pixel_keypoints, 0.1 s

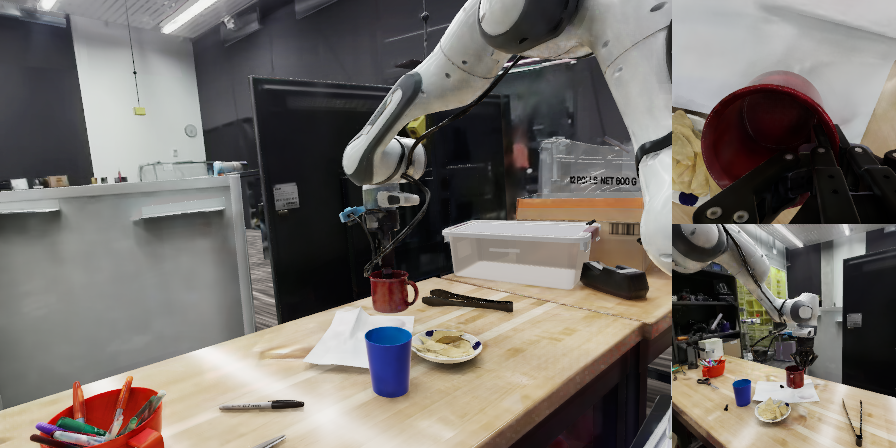R 121 130 938, 7 100 0, 0 0 100, 8. Camera 373, -7 -99 -13

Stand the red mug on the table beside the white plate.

R547506500551583505550581496
